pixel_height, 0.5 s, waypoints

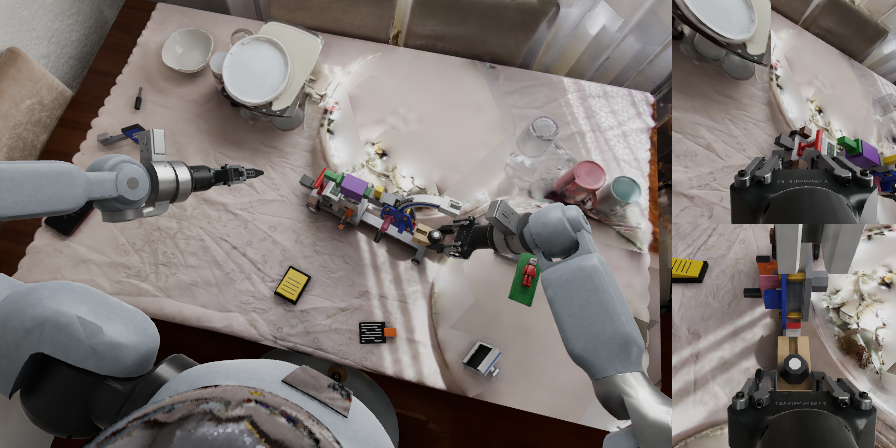R 222 953 313, -56 80 22, 43 5 90, 38. L -171 827 420, 60 68 43, 79 -57 -21, 26. Camera 1011, 0 94 35, 100 0 0

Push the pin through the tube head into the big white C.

R433240058500500500462 L190133155507482530501
